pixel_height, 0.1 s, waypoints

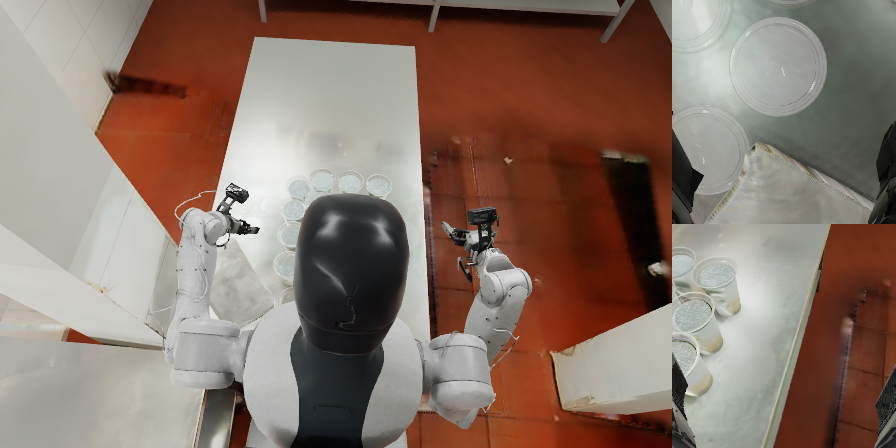R 386 1002 589, -21 26 94, 98 3 21, 120. L -287 1203 683, 28 81 52, 88 1 -48, 110. Camera 1304, 2 87 49, 100 -2 0

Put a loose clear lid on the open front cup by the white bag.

L247222069492512506499
